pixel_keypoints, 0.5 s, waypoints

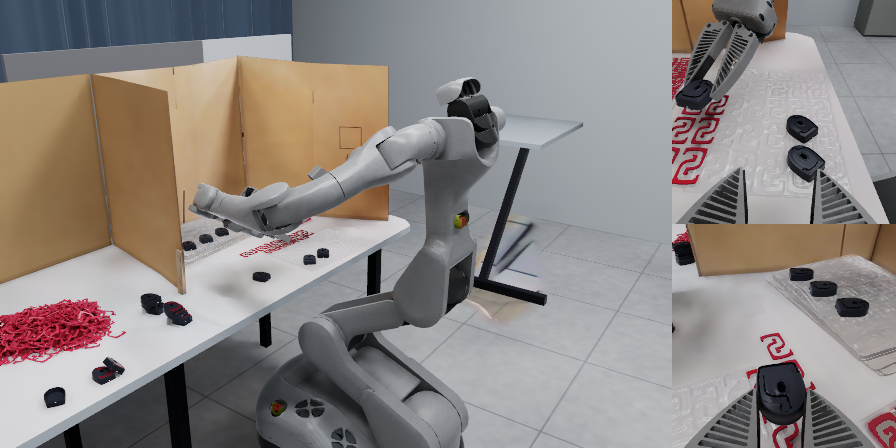R -155 -6 2156, -74 66 -14, -44 -31 84, 37. L -176 41 1954, 52 31 79, 77 21 -60, 55. Base. Camera 818, 0 -94 -34

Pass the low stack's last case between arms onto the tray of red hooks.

R477461538450490557450485554 L420503500454526498435517501 B500500500
